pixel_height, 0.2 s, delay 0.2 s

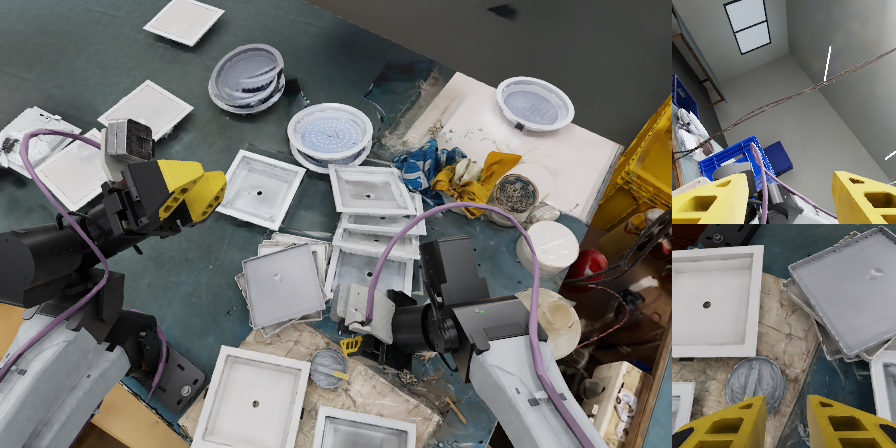R 21 574 114, -74 67 7, 15 6 99, 21. L -142 359 238, 88 -35 31, -22 -89 -39, 43. Camera 689, 0 89 45, 100 0 0

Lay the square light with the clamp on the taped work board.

R349331129504499503499 L205177330500500500501
